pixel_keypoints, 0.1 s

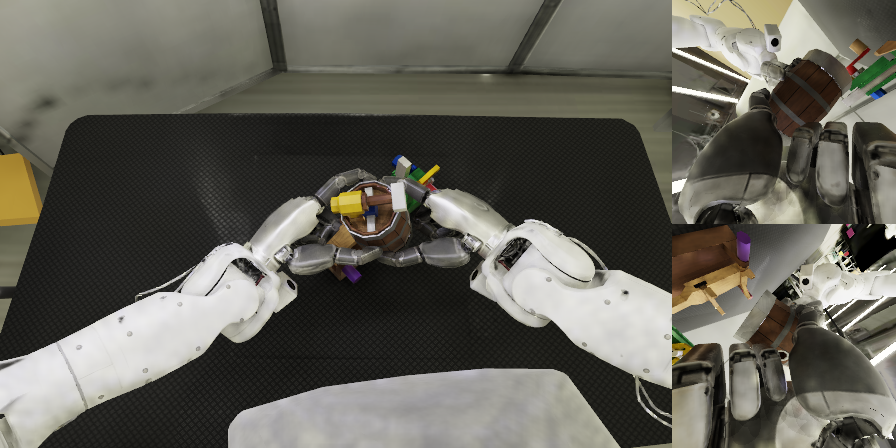R 72 6 671, -85 20 49, 5 95 -31, 82, tips -53 -51 202, -51 -148 201, -18 -77 99, 1 -78 93, 19 -85 82. L 46 -3 647, 98 3 22, -4 -95 31, 88, tips -62 50 199, -63 153 198, -21 74 101, -1 77 95, 18 83 84. Camera 786, 0 -42 -91

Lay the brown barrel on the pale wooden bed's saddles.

R631479500548477490551535510t500500500i500499500 L443494499526442500531557498t500500500i500500500l500500500
